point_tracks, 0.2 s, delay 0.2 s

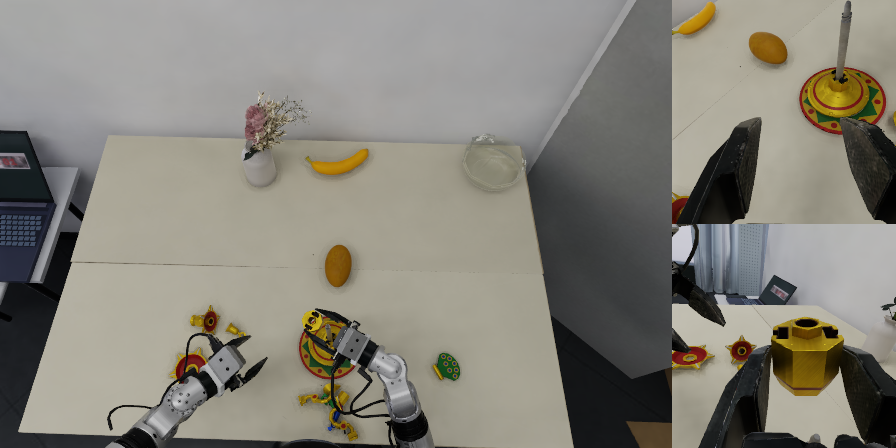R -42 191 914, -86 -45 24, 50 -85 19, 38. L -162 251 933, 64 -36 68, 64 74 -21, 48. Camera 1107, -2 -46 -89
0: (368.6, 354.3, 0.885)
1: (307.0, 335.5, 0.909)
2: (322.1, 309.2, 0.920)
10: (204.1, 386.1, 0.851)
11: (264.7, 364.0, 0.926)
12: (244.1, 336.7, 0.940)

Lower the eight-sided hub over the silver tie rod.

0: (379.2, 349.8, 0.901)
1: (321.4, 326.7, 0.924)
2: (326.1, 317.6, 0.931)
10: (204.1, 386.0, 0.851)
11: (264.7, 364.1, 0.925)
12: (244.0, 336.6, 0.940)
